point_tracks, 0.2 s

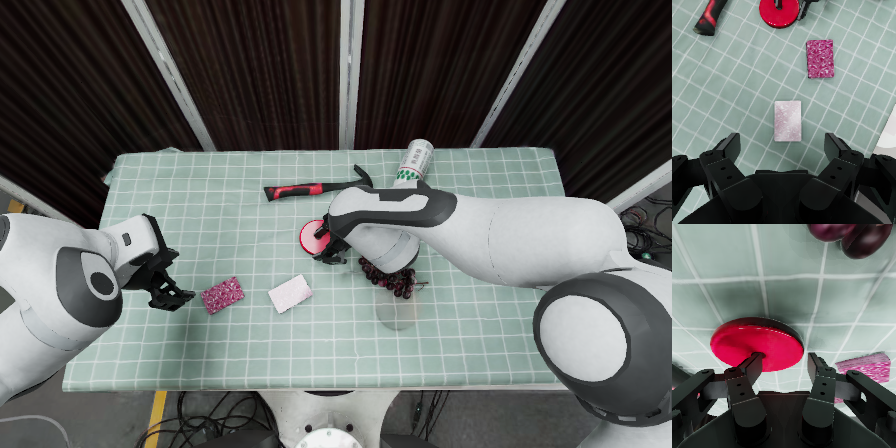R -41 51 930, -64 32 70, 0 91 -41, 49. L -298 99 738, 30 24 92, 48 80 -36, 85. Camera 895, 0 -41 -91
0: (352.3, 229.7, 0.846)
1: (319.2, 231.8, 0.944)
2: (318.7, 258.3, 0.915)
10: (132.3, 266.9, 0.627)
11: (191.0, 298.9, 0.719)
12: (172.6, 252.9, 0.757)

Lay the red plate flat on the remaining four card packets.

0: (352.5, 229.2, 0.840)
1: (319.3, 231.5, 0.938)
2: (318.8, 258.3, 0.909)
10: (132.3, 266.8, 0.627)
11: (191.0, 298.7, 0.718)
12: (172.7, 252.8, 0.756)
